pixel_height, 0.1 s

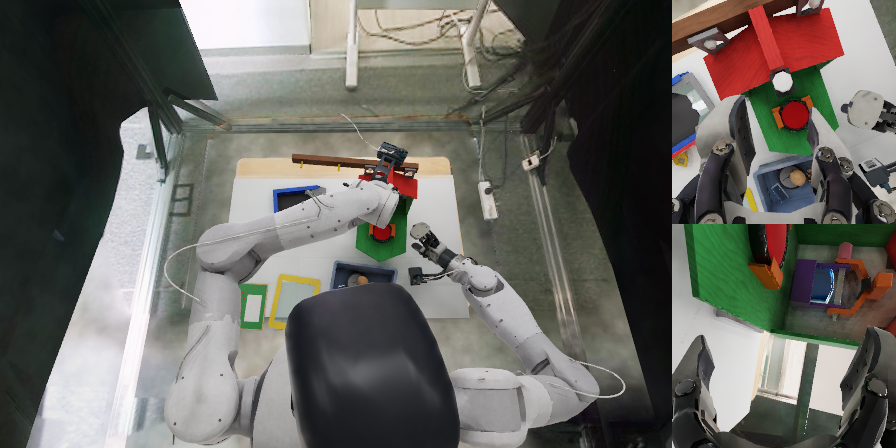R 230 1129 437, -68 24 69, -14 -97 20, 99. L 128 923 489, 26 79 56, 90 0 -43, 42. Camera 1239, -1 92 39, 100 1 0

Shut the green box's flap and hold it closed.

R414236105501499498501 L387190316500500500501
